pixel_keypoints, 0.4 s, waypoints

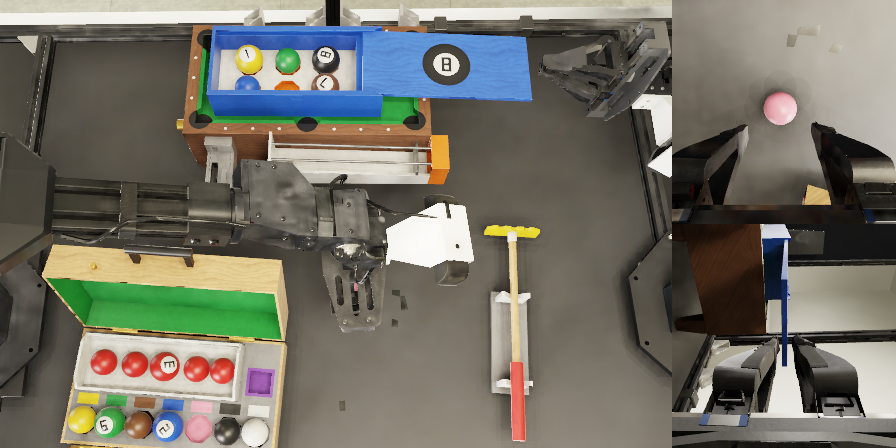R 251 -181 725, -100 -3 -4, 5 -32 -95, 11. L 19 65 745, 5 32 94, 9 94 -33, 49. Camera 782, -1 -33 -95

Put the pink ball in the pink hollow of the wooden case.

R814275500708281503720256497 L513552549518635541513549542
